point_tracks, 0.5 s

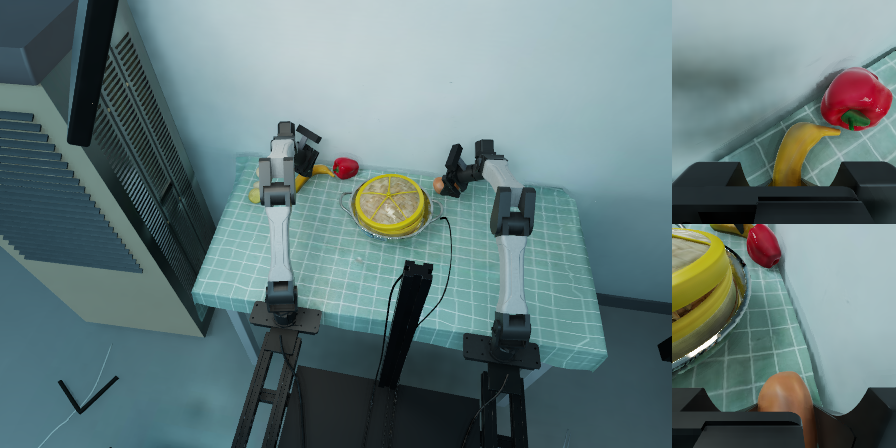R 389 -131 1508, -66 8 75, 39 -81 43, 58. L -110 -185 1559, 44 8 90, 74 53 -41, 30. Camera 1155, -1 -60 -80
0: (476.7, 181.7, 1.418)
1: (442.9, 195.7, 1.491)
2: (449.1, 178.5, 1.524)
10: (288.4, 166.6, 1.451)
11: (310.9, 176.6, 1.549)
12: (301.1, 170.0, 1.569)

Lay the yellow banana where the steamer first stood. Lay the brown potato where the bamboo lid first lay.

0: (476.6, 181.9, 1.418)
1: (443.2, 194.9, 1.493)
2: (448.6, 179.8, 1.523)
10: (288.4, 166.5, 1.451)
11: (309.9, 175.8, 1.551)
12: (302.0, 170.5, 1.567)
